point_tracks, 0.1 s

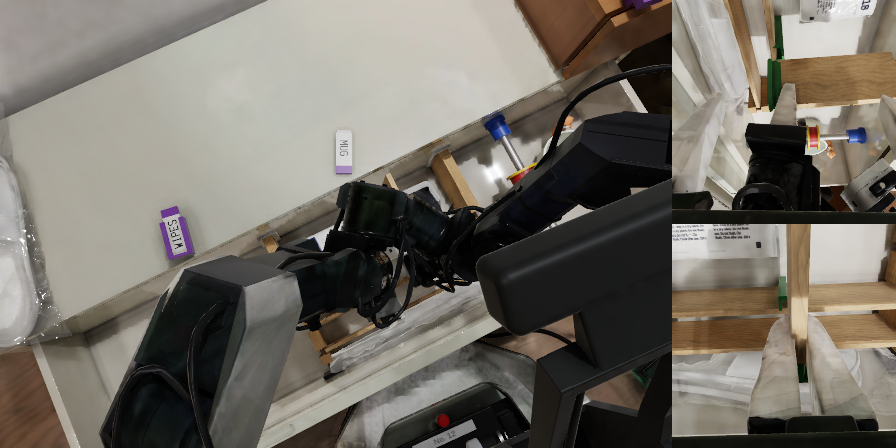R 140 47 810, -8 5 100, 90 -42 9, 8. L 60 63 723, 23 2 97, -39 -92 11, 98. Camera 762, 0 -19 -98
0: (450.7, 255.9, 0.691)
1: (419.4, 258.8, 0.809)
2: (435.7, 251.0, 0.812)
10: (364.5, 277.0, 0.606)
11: (363.0, 230.5, 0.729)
12: (397.2, 310.3, 0.717)

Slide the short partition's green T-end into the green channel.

0: (450.6, 257.6, 0.691)
1: (421.2, 259.2, 0.810)
2: (432.8, 253.5, 0.812)
10: (357.2, 270.8, 0.621)
11: (354.0, 234.6, 0.749)
12: (396.6, 309.2, 0.725)
